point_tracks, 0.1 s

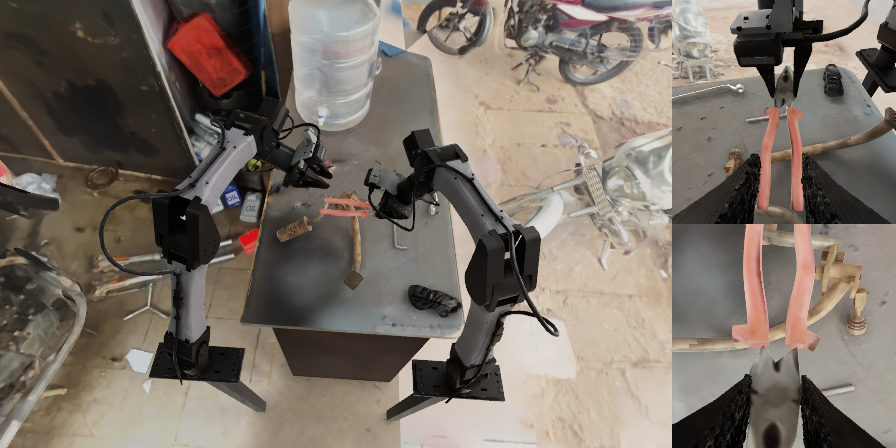R 116 -35 922, -49 38 78, 30 -77 56, 34. L -24 -104 869, 84 41 34, -22 85 -48, 30. Camera 922, 2 -53 -85
0: (413.0, 188.5, 0.828)
1: (379.4, 218.3, 0.907)
2: (384.2, 202.3, 0.937)
10: (280.5, 156.1, 0.828)
11: (323.3, 188.5, 0.857)
12: (328.1, 172.1, 0.881)

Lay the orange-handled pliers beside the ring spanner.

0: (426.3, 176.3, 0.809)
1: (389.4, 195.3, 0.902)
2: (392.1, 189.4, 0.911)
10: (262.9, 158.3, 0.820)
11: (305.2, 191.3, 0.862)
12: (308.5, 175.3, 0.889)
